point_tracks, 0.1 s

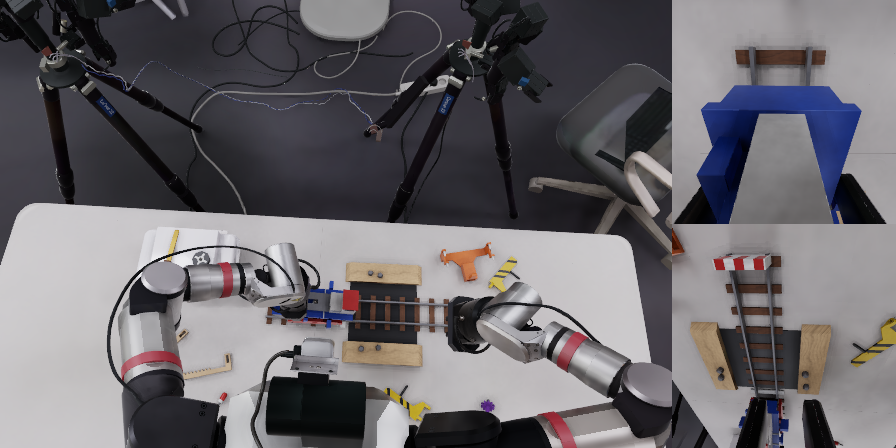R 263 238 1155, -23 28 93, -7 95 -30, 23. L -96 195 1277, 4 37 93, 6 -93 37, 76. Camera 1358, -1 -37 -93
0: (475.6, 321.7, 1.043)
1: (450.1, 317.5, 1.162)
2: (450.1, 336.4, 1.148)
10: (292.9, 288.9, 1.165)
11: (300.0, 282.2, 1.294)
12: (296.7, 319.2, 1.259)

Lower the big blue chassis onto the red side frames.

0: (475.7, 321.7, 1.043)
1: (450.2, 317.3, 1.162)
2: (450.1, 336.6, 1.148)
10: (284.5, 289.1, 1.166)
11: (295.6, 290.4, 1.286)
12: (293.8, 311.4, 1.267)
